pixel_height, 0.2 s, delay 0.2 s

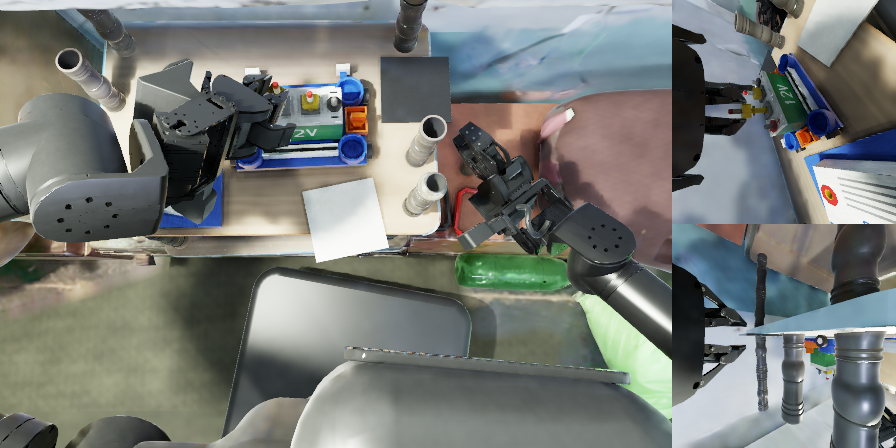R 229 724 271, -61 0 79, 0 -100 0, 28. L -89 566 275, 35 68 65, -85 -6 53, 25. Camera 730, 0 99 16, 100 0 0

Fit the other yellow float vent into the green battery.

R465136006500500500499 L270094158500532500489
